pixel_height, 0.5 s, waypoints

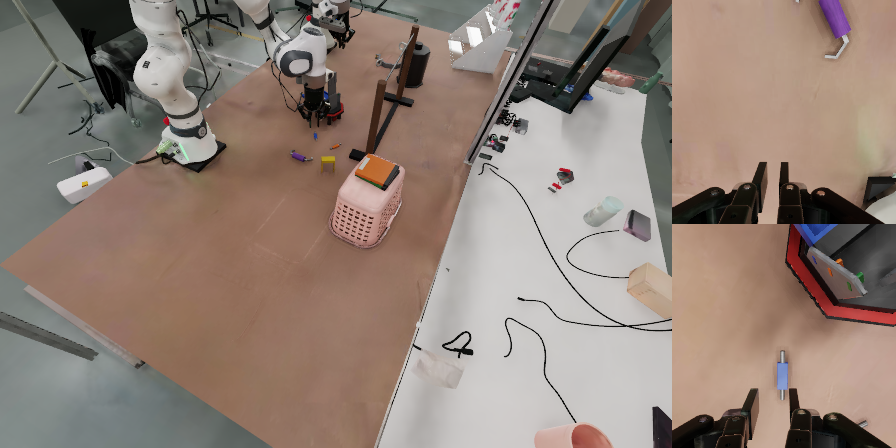R -45 802 1081, 0 100 -2, 98 0 18, 30. L 69 698 1556, 12 96 24, -90 0 44, 14. Camera 871, 5 81 58, 100 -6 0

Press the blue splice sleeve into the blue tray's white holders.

R316125065503503500501 L342045172500500500499
